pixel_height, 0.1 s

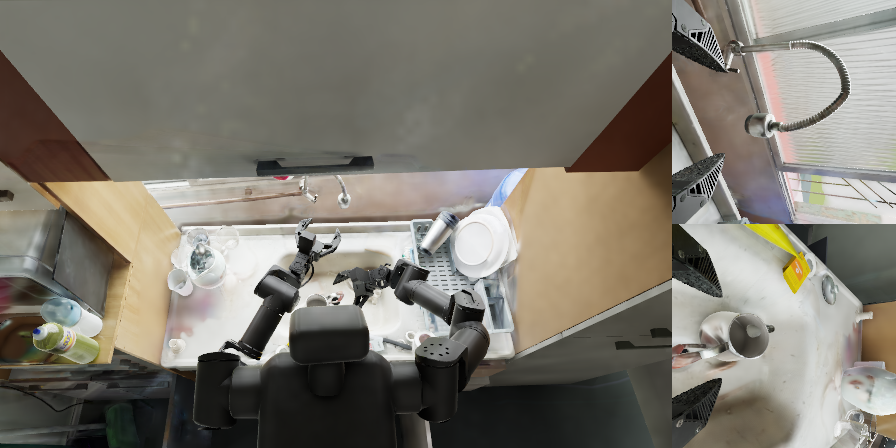R 6 1433 476, -77 62 -13, -16 0 99, 95. L -16 1250 704, 37 23 90, 92 4 -38, 95. Camera 1561, 1 88 48, 100 -1 0

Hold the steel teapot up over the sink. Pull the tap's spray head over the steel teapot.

R332298127500500500500 L331218312503501500500
